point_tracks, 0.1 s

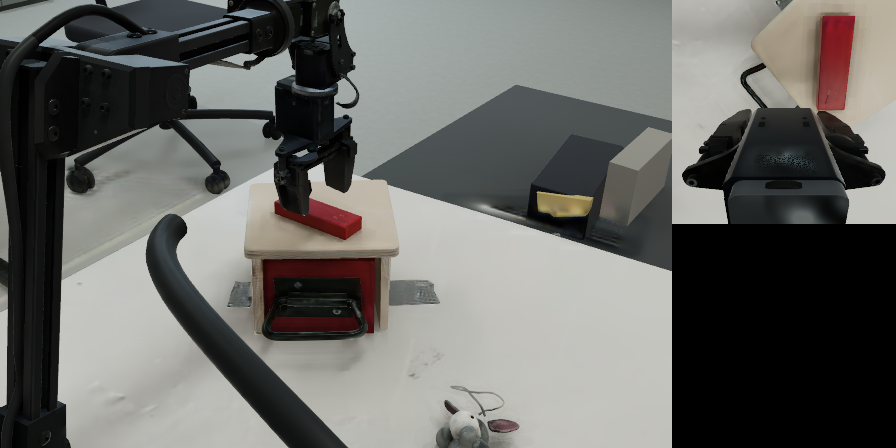R -18 -33 736, -1 87 50, 61 -39 69, 55. Camera 512, 0 -87 -49
0: (316.0, 60.6, 0.677)
1: (290.0, 203.6, 0.711)
2: (341.5, 174.0, 0.762)

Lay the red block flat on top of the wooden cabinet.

done
